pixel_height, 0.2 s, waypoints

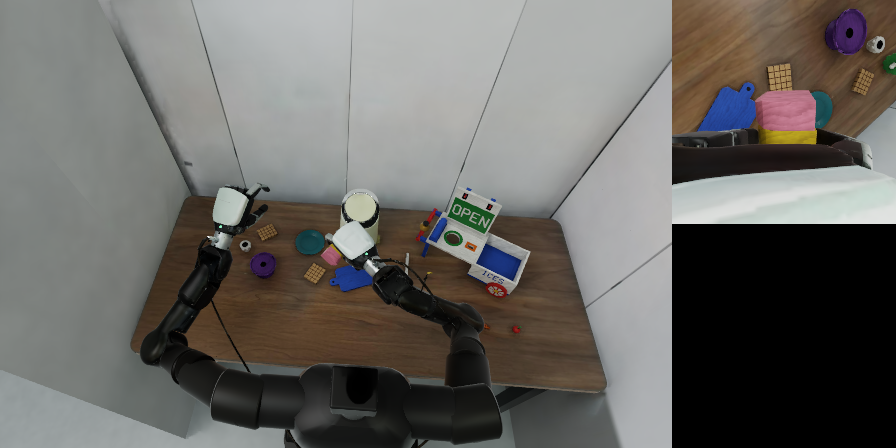R 8 961 571, -31 92 24, -72 -40 57, 49, tips -43 120 172, -42 194 164, -32 123 99, -54 126 97, -74 129 93. L -193 852 669, 59 50 63, 18 -85 49, 38, tips 11 124 180, 13 184 175, 16 127 110, 35 129 106, 53 131 102. Camera 1165, 0 82 57, 100 0 0

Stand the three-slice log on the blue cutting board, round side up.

R343255170491510495451t500499500i500500500m500500500 L265199314500500500507t500500500i500500500
